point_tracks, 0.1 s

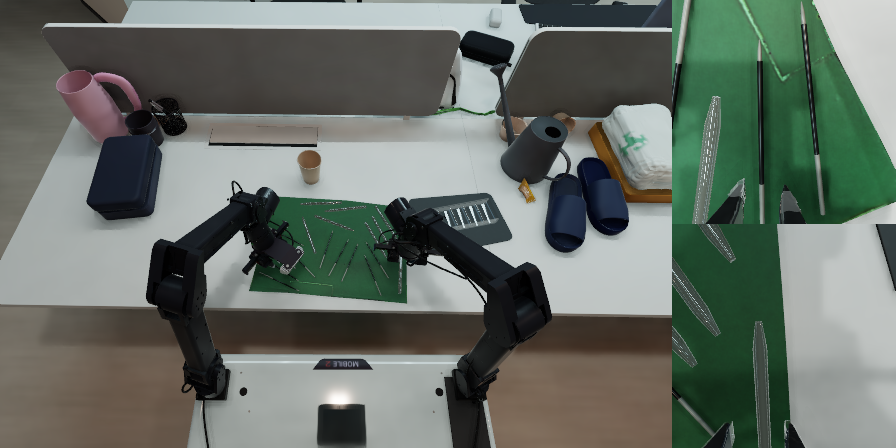R 183 94 984, 3 37 93, 99 11 -8, 28. L -167 103 995, 16 60 78, -56 71 -43, 19. Camera 958, 0 -49 -87
0: (411.3, 245.0, 0.872)
1: (395.3, 258.0, 0.985)
2: (413.1, 260.0, 0.982)
10: (260.5, 236.6, 0.902)
11: (269.9, 267.6, 0.987)
12: (279.1, 256.6, 1.004)

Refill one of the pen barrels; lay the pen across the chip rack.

0: (410.6, 245.4, 0.883)
1: (394.6, 258.9, 0.996)
2: (412.1, 260.8, 0.992)
10: (262.7, 238.2, 0.905)
11: (272.1, 268.6, 0.991)
12: (281.1, 257.7, 1.008)
